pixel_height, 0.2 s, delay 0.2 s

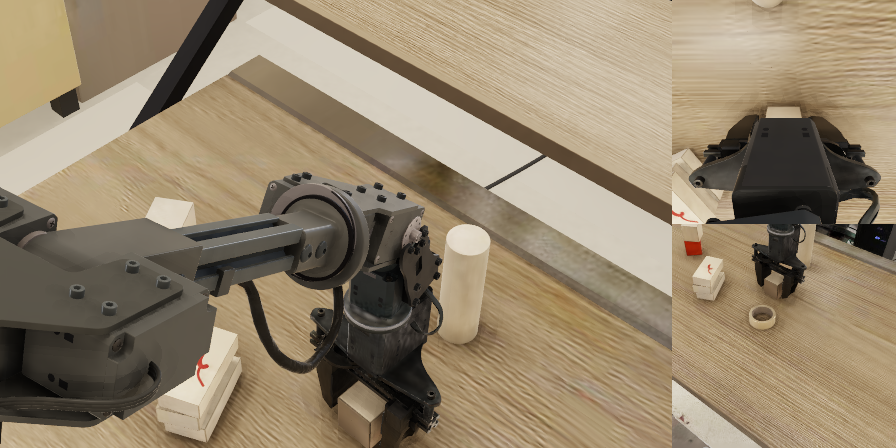R 21 557 396, -2 100 -3, 71 0 -70, 42. Camera 576, 0 70 71, 100 0 0

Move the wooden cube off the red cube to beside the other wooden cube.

R372389035503500499510
